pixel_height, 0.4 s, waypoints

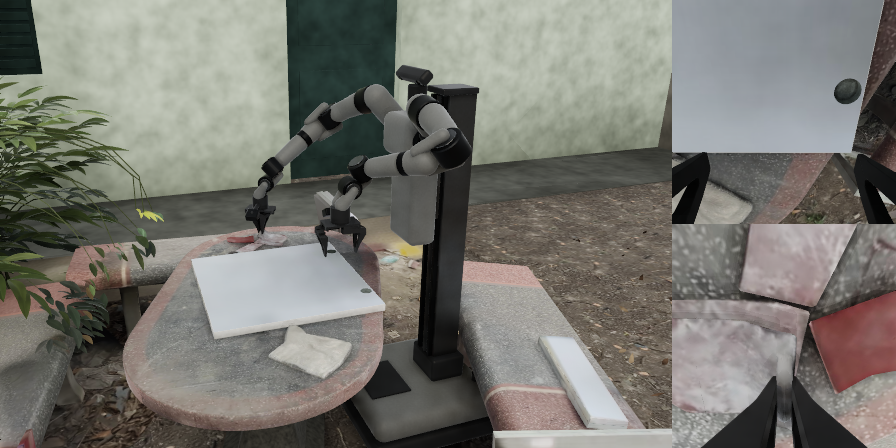R -279 799 2118, -1 100 -1, -98 -1 21, 8. L 13 676 1628, 0 100 1, 95 -1 33, 90. Camera 839, 0 34 94, 100 0 0

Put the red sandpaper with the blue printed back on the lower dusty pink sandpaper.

R259233030501500500522 L340251162500500500499
